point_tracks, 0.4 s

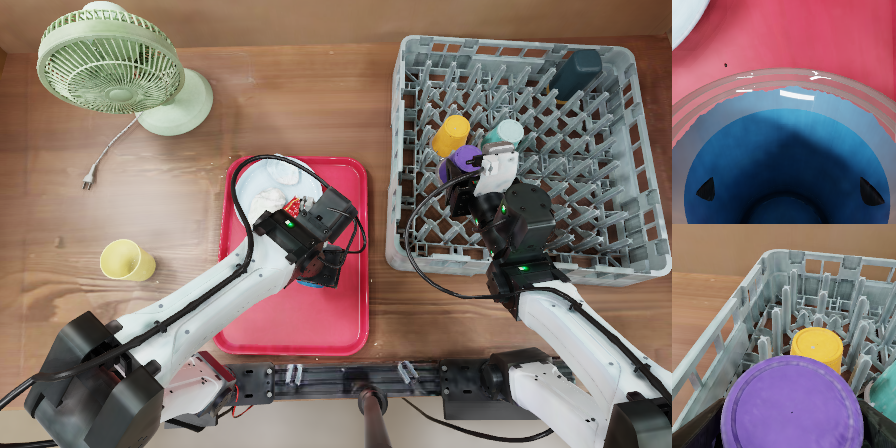R 229 -106 680, -14 -78 60, 99 -15 4, 57. L -39 78 714, 8 22 97, 98 19 -12, 62. Camera 783, -1 -30 -96
0: (493.3, 216.5, 0.608)
1: (445.4, 166.8, 0.679)
2: (488.1, 160.5, 0.682)
10: (304.5, 257.2, 0.598)
11: (336.2, 270.6, 0.710)
12: (293.2, 261.7, 0.719)

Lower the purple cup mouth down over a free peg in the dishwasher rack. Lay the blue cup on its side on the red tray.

0: (486.2, 216.1, 0.640)
1: (441.5, 173.2, 0.721)
2: (481.0, 167.6, 0.723)
10: (310.9, 256.9, 0.637)
11: (334.9, 275.0, 0.749)
12: (294.8, 266.4, 0.754)
